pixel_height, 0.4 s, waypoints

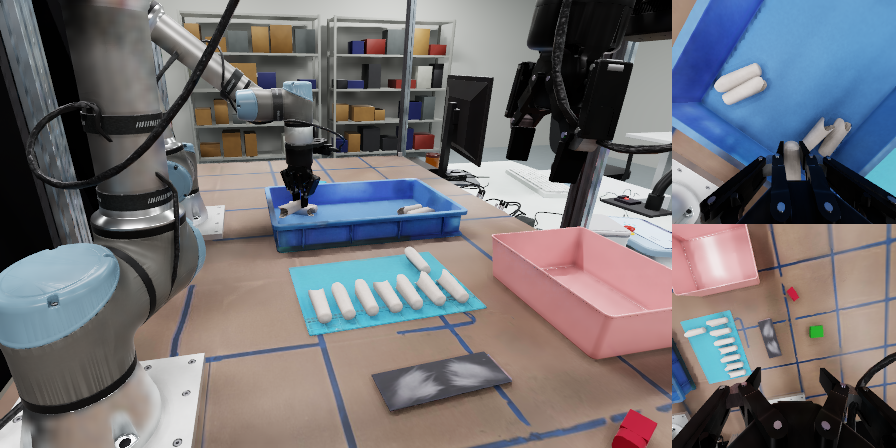R 204 98 384, -7 100 0, 1 0 -100, 87. L -100 360 1052, -1 100 0, 78 1 -63, 25. Camera 448, 0 37 93, 100 -1 0

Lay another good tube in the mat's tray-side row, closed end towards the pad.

R536173350 L312181161500532500475
